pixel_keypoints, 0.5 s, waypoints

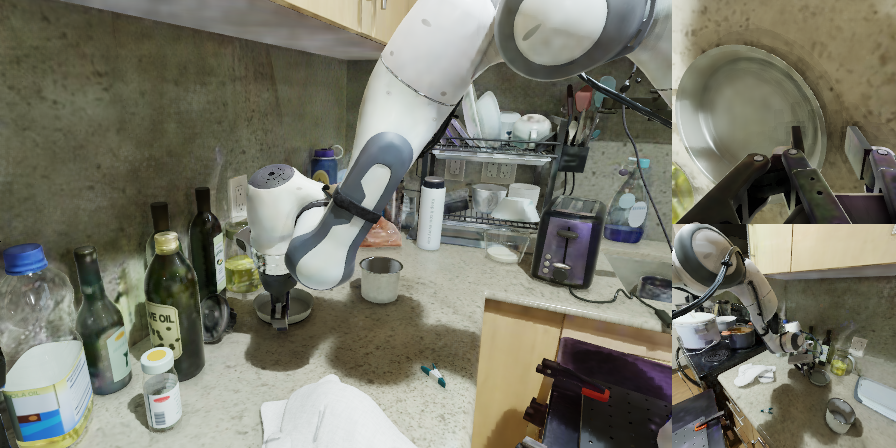R -109 191 829, -3 77 63, 4 63 -77, 37. Camera 471, 2 -95 -31

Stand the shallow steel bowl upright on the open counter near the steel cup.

R444579500448634483447646518
